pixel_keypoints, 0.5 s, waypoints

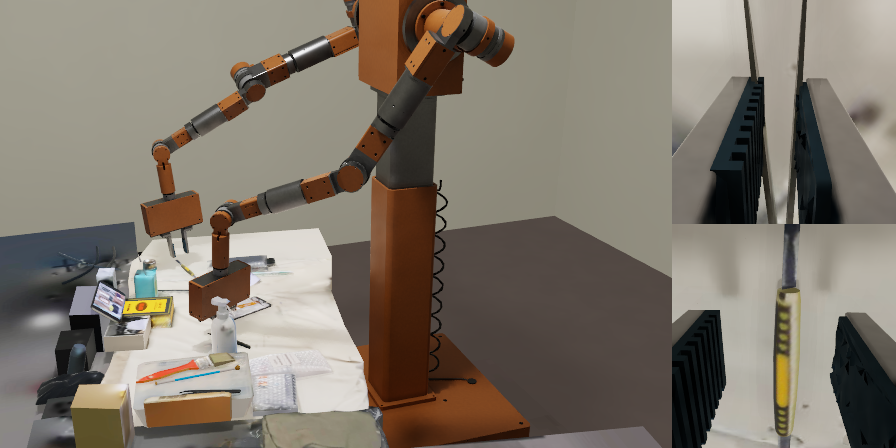R -451 76 2208, 9 93 37, 84 -27 47, 32. L -277 258 1833, -7 92 40, 61 -28 74, 9. Base. Camera 887, 0 -94 -34

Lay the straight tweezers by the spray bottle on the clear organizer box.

R337481500 L384586499386650497381655501 B500500500
